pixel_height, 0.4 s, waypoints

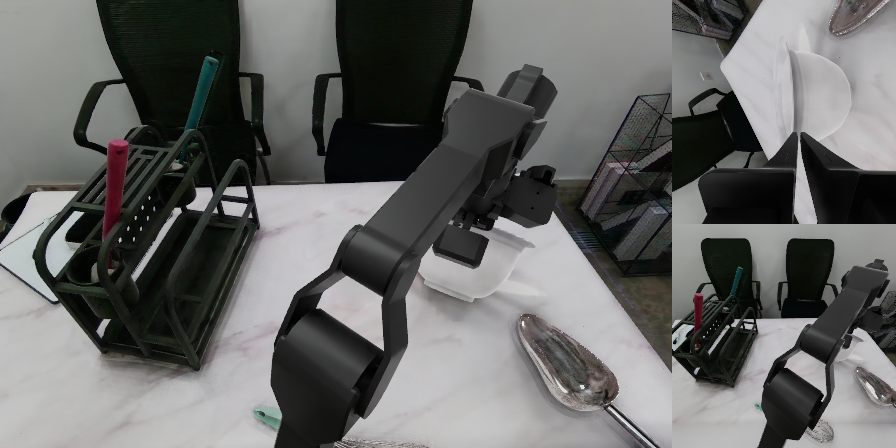R 207 404 438, 25 85 46, -39 52 -76, 3. Camera 642, 1 70 71, 100 -1 0

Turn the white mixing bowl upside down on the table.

R473218217500500500527
